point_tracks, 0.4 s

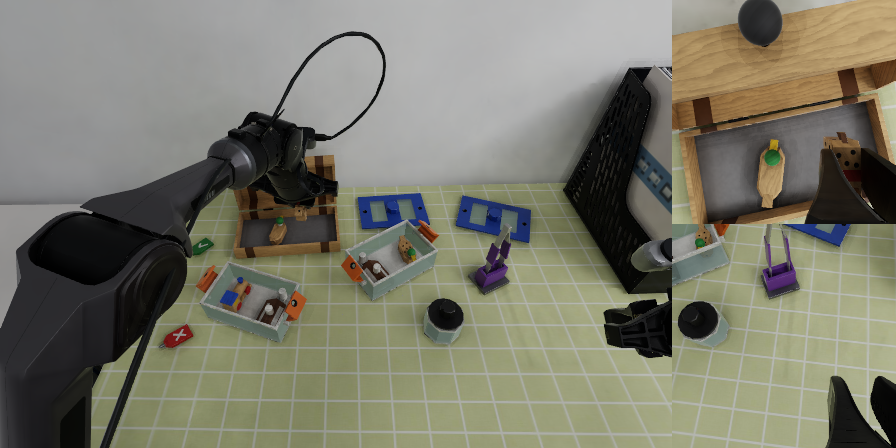R 333 108 433, -3 13 99, 100 -9 4, 21. L -62 -42 688, 9 30 95, 99 8 -12, 17. Camera 567, -3 -67 -74
0: (741.6, 335.4, 0.314)
1: (610.0, 320.1, 0.432)
2: (644.7, 316.6, 0.434)
10: (287.7, 172.3, 0.574)
11: (312.0, 201.5, 0.685)
12: (291.8, 200.0, 0.690)

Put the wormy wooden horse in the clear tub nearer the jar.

0: (741.4, 335.3, 0.314)
1: (610.0, 320.2, 0.432)
2: (644.7, 316.7, 0.434)
10: (326.1, 170.8, 0.535)
11: (344.7, 203.3, 0.646)
12: (326.3, 201.4, 0.651)
